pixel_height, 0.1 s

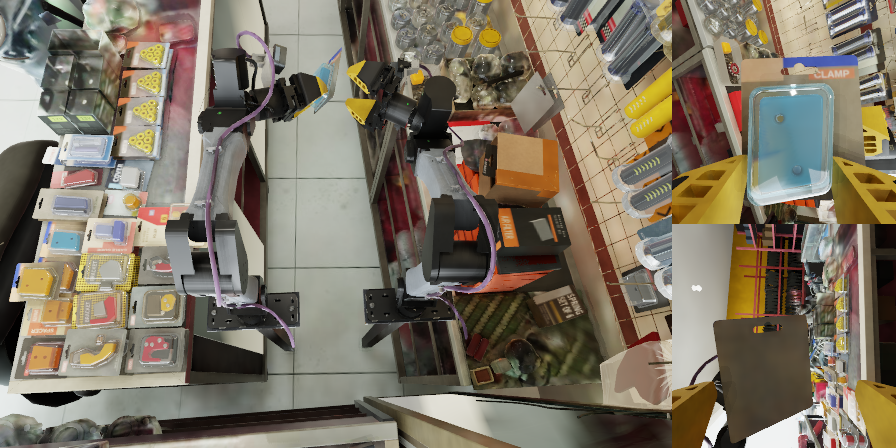R 51 693 552, -88 0 47, 3 100 5, 93. L -23 688 532, 85 28 44, 41 -88 -23, 53. Camera 994, 2 94 35, 100 -3 0

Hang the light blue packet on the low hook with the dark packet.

R351093311504493500501 L315094306500500500489
